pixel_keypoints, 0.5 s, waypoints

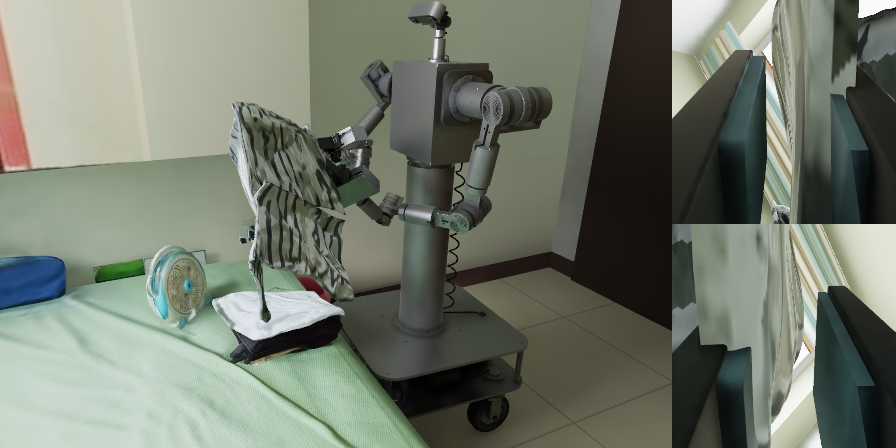R -47 -215 1353, -50 17 -85, 79 -31 -53, 12. L -27 -156 1346, -60 -51 -62, -80 34 50, 11. Camera 923, 0 -94 -34

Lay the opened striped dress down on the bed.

R500387505475397508480392512 L514457507483428509488423512
